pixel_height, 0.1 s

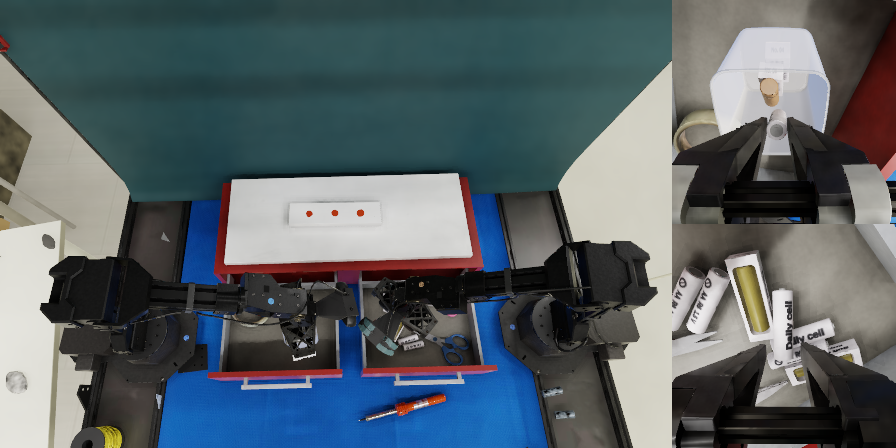R 147 975 201, -2 100 -1, -74 -1 67, 25. L -93 908 157, -10 99 -2, 25 1 -97, 13. Camera 1012, 0 91 41, 100 0 0

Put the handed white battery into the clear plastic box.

R399314037500500500501 L297329097500500500493
